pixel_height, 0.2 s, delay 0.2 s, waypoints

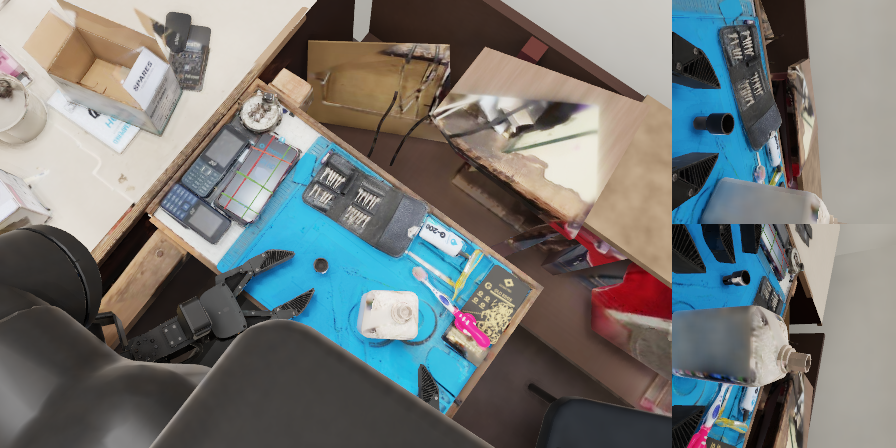R 71 784 -43, 5 34 94, 100 0 -6, 108. L -56 830 73, 85 26 47, 48 0 -88, 61. Camera 870, 0 98 18, 100 0 0

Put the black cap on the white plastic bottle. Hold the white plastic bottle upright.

R387342084500500500500 L309273036500502500493
